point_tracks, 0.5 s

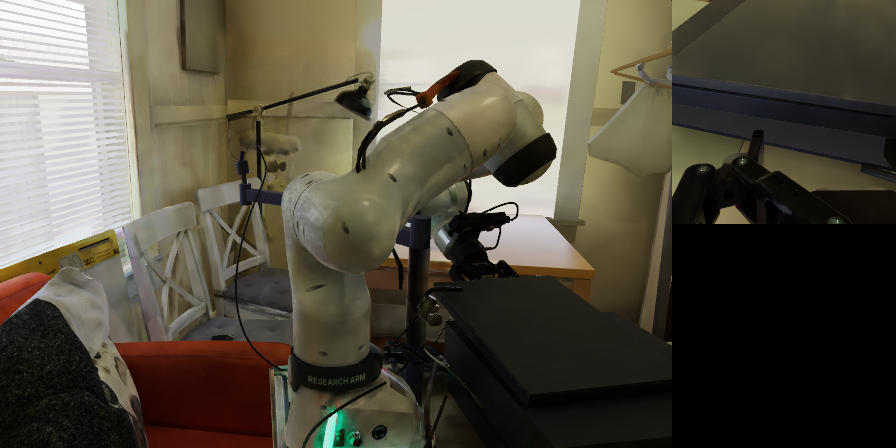R 345 157 1077, 33 60 -73, -93 5 -37, 88. Camera 493, 0 -97 -23
0: (472.4, 261.8, 1.164)
1: (523.0, 296.9, 1.097)
2: (481.1, 302.5, 1.057)

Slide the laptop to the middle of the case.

0: (468.6, 267.8, 1.155)
1: (523.6, 295.8, 1.081)
2: (482.0, 303.0, 1.039)
